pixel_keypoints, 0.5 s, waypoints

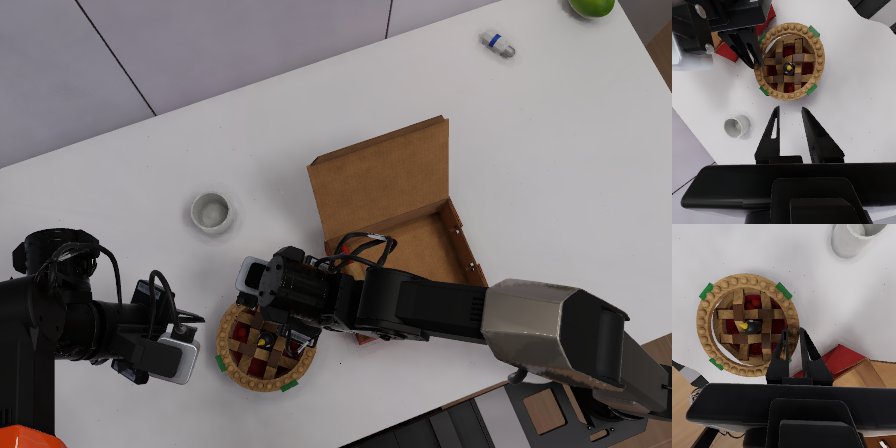R -69 101 775, -49 6 87, 32 -92 24, 15. L -178 133 697, 52 18 84, -30 95 -1, 28. Camera 843, 0 -26 -97

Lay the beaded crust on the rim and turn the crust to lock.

R488622526445625525451605520 L308652567374706545387646557
